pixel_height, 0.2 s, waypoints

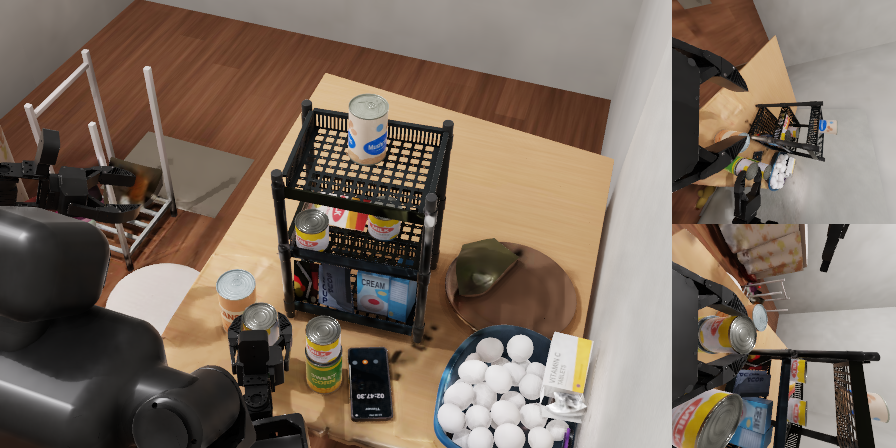R -142 1187 866, -8 18 98, 100 0 8, 64. L -372 1032 1037, 90 35 27, 29 0 -96, 76. Camera 1337, 0 73 68, 100 0 0

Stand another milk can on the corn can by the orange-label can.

R260320148500500500520 L138196305500500500501
